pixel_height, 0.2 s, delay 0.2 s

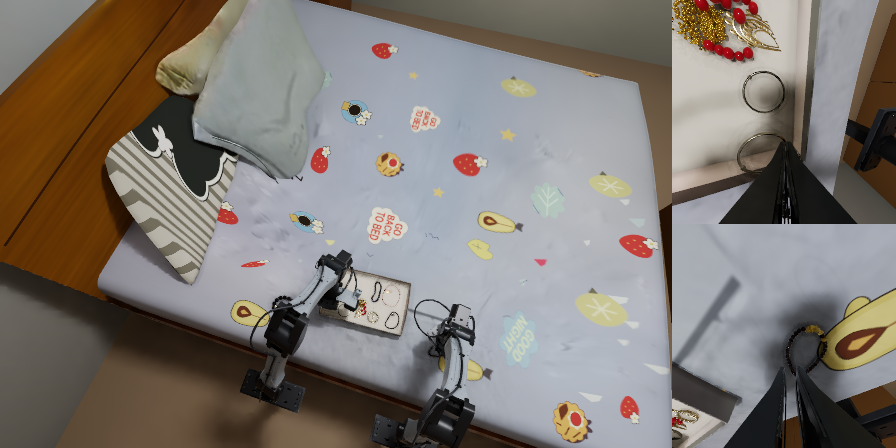R 348 1304 170, 1 100 4, 50 3 -87, 13. L -20 1296 295, -1 95 -30, -24 -30 -92, 3. Camera 1375, 0 90 43, 100 0 0

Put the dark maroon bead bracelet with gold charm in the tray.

R437344053500500501499 L330307061500500500497
